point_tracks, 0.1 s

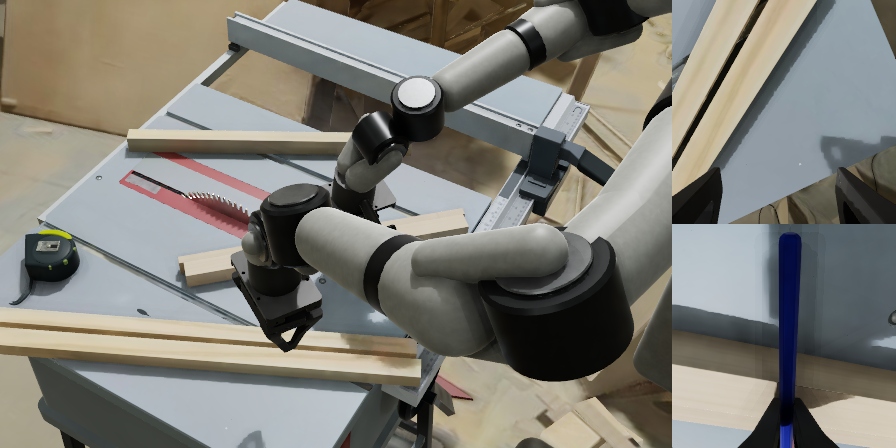R 15 16 1210, -8 59 80, -89 32 -32, 6. L -66 118 988, -1 69 73, 47 64 -60, 52. Camera 931, 1 -68 -73
0: (355.0, 181.5, 1.114)
1: (355.1, 232.2, 1.214)
2: (338.8, 238.1, 1.206)
10: (274.1, 257.7, 0.901)
11: (292.4, 349.4, 0.966)
12: (265.5, 304.3, 1.010)

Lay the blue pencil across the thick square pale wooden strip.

0: (354.6, 182.0, 1.114)
1: (358.6, 231.1, 1.217)
2: (333.8, 240.1, 1.204)
10: (274.2, 258.0, 0.901)
11: (292.5, 349.6, 0.966)
12: (265.7, 304.5, 1.010)
